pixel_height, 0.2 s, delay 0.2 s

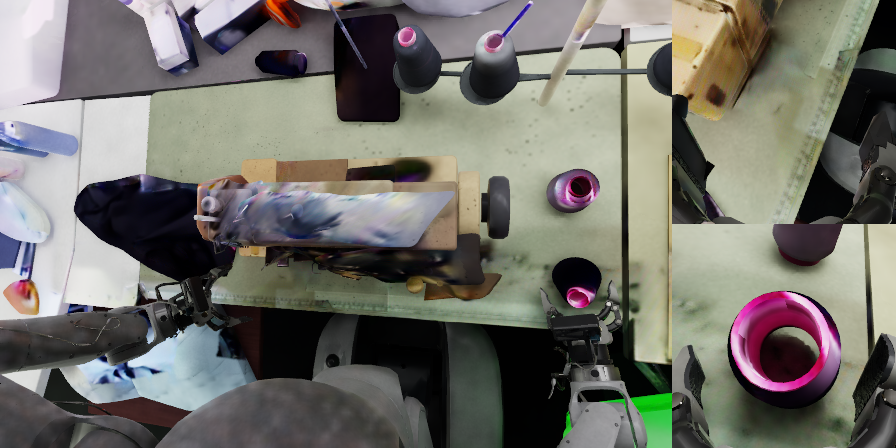R 190 903 -68, -11 28 95, 97 -19 16, 110. L -468 822 -95, 77 54 33, 39 0 -92, 108. Camera 947, -30 95 6, 95 30 0

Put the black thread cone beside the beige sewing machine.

R574280042500500500446 L243292126500500500501
